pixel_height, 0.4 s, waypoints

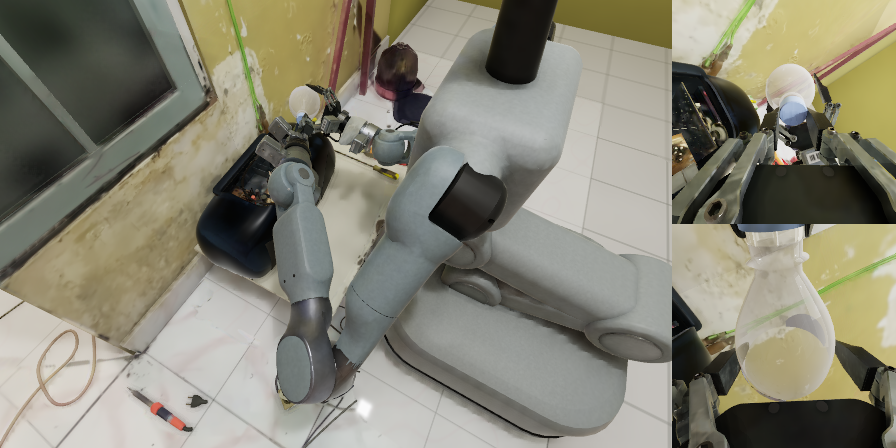R -102 599 824, -85 -20 48, 33 -92 21, 95. L -93 585 719, 0 22 98, 64 -75 17, 30. Camera 921, 0 84 54, 100 0 0

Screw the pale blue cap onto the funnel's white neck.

R302101323500499500461 L303120334501500500485
